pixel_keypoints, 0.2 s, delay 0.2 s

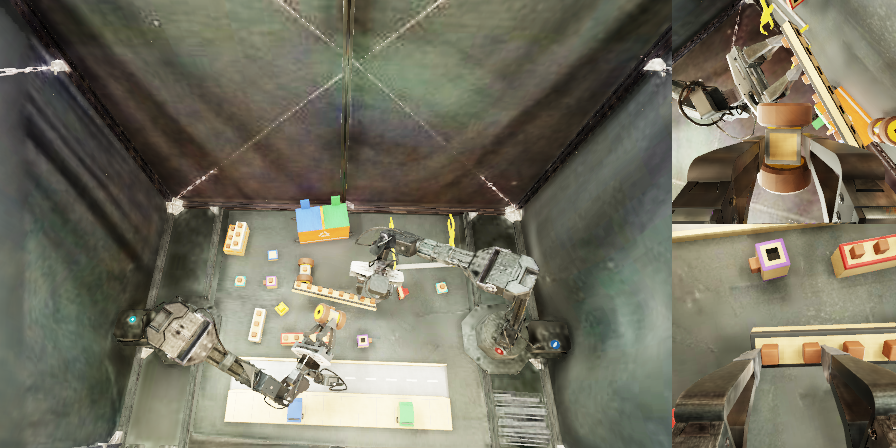R 94 219 1163, -22 86 46, -97 -23 -3, 45. L -18 263 1067, 52 -70 49, -56 15 81, 32. Camera 1240, 0 -44 -90

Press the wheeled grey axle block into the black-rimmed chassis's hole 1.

R545552504531609475525604477 L471706503493647487499650513
